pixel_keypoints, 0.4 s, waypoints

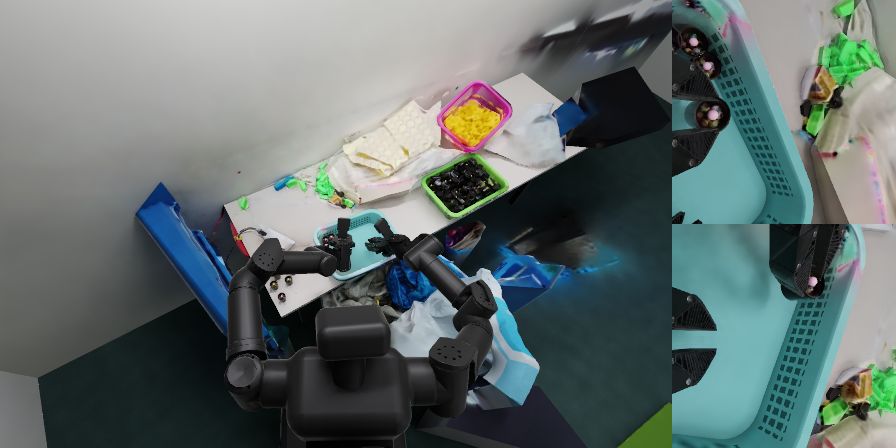R 146 79 1505, -49 -1 87, 68 -63 37, 16. L 31 54 1483, 5 -25 97, 100 6 -4, 26. Camera 1388, 0 -51 -86

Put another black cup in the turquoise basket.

L507534508512522507504521507
